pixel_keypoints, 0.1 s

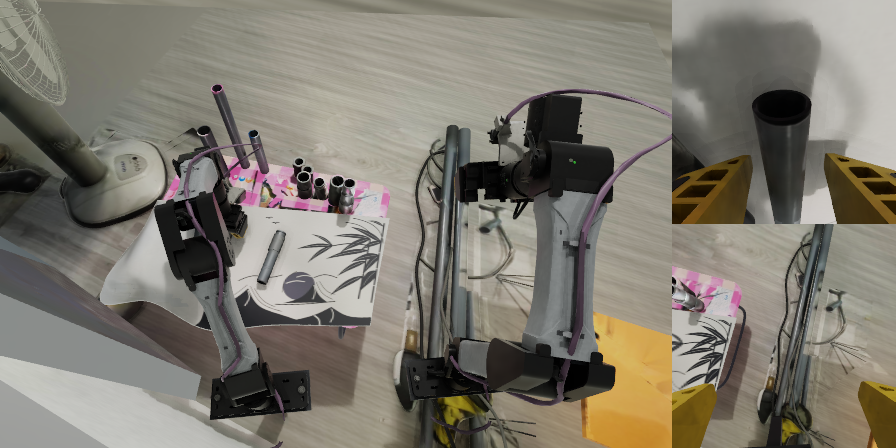R 282 -70 696, 0 -2 100, 100 -5 0, 94. L -279 22 998, 0 61 79, 98 15 -11, 49. Camera 904, -2 -48 -88

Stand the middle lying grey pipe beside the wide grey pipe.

R689433500624445500689440500 L381469510402515511383511509
